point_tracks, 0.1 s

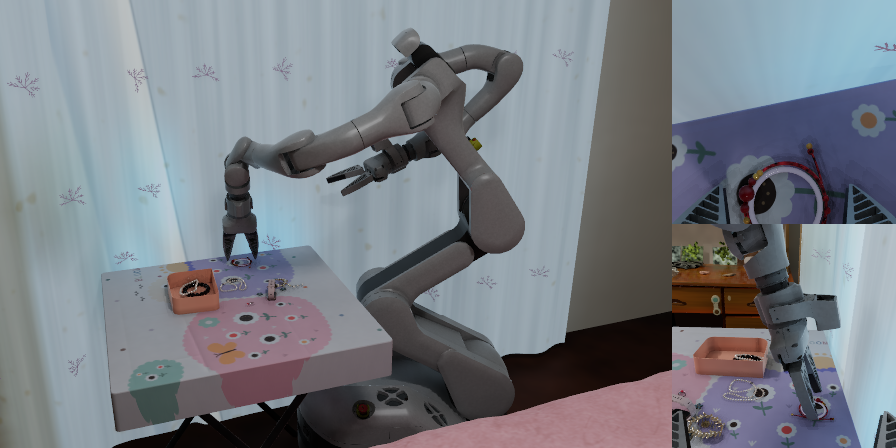R 3 -118 2073, -88 43 -18, -35 -34 87, 119. L -298 97 2107, -5 77 64, 99 -5 13, 75. Base. Camera 844, 0 -94 -34
0: (370.7, 169.8, 2.095)
1: (345.0, 192.6, 2.012)
2: (329.3, 179.5, 2.133)
10: (239.9, 225.8, 2.030)
11: (256.6, 254.0, 2.113)
12: (226.2, 255.7, 2.100)
base: (0.000, 0.000, 0.000)

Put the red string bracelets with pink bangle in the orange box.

0: (370.7, 169.8, 2.095)
1: (344.9, 192.7, 2.012)
2: (329.4, 179.6, 2.134)
10: (240.2, 228.0, 2.033)
11: (257.0, 256.1, 2.116)
12: (226.3, 257.8, 2.103)
